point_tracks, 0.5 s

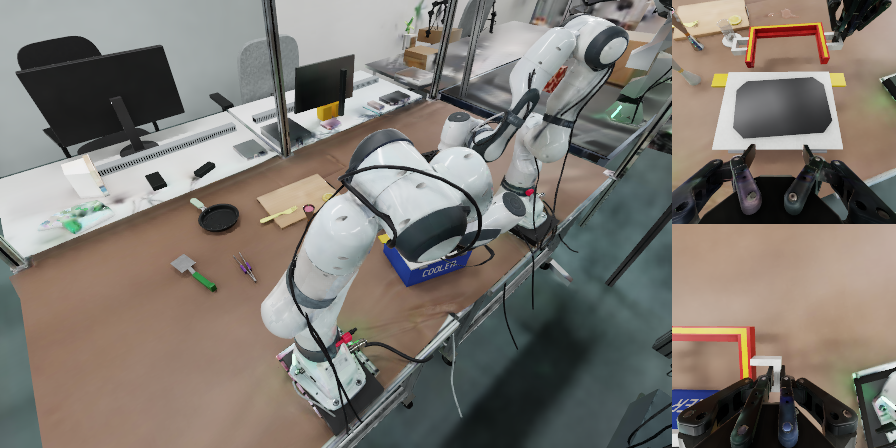R 419 -113 1349, -1 72 70, 92 -26 28, 12. L 373 95 1090, -16 39 91, 93 -25 27, 75. Camera 964, 0 -72 -70
0: (444.1, 172.8, 1.265)
1: (433.9, 197.7, 1.344)
2: (440.3, 195.9, 1.353)
10: (465.9, 239.8, 0.981)
11: (459.1, 248.5, 1.103)
12: (435.3, 256.2, 1.077)

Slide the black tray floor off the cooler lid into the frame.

0: (445.0, 173.6, 1.247)
1: (435.1, 198.7, 1.326)
2: (439.3, 197.7, 1.331)
10: (465.9, 239.7, 0.981)
11: (459.2, 248.5, 1.103)
12: (435.3, 256.2, 1.077)
